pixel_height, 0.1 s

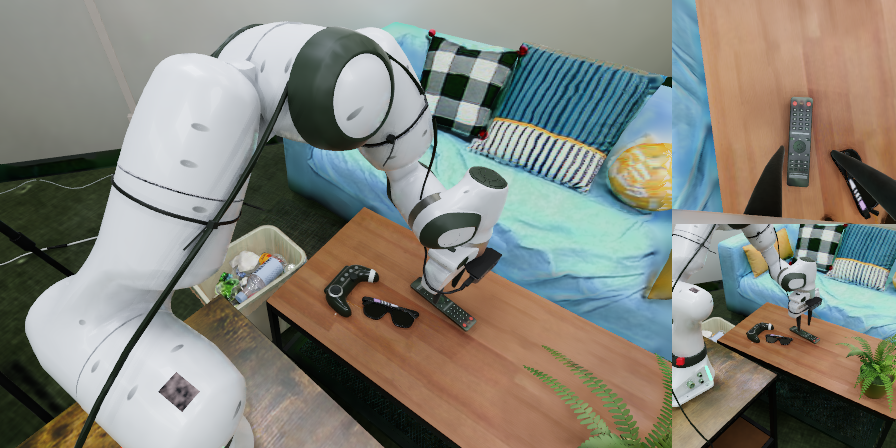R 270 741 510, 0 100 0, -74 0 -68, 69. Camera 808, 1 71 71, 100 -1 0

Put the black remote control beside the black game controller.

R446291066500500500501
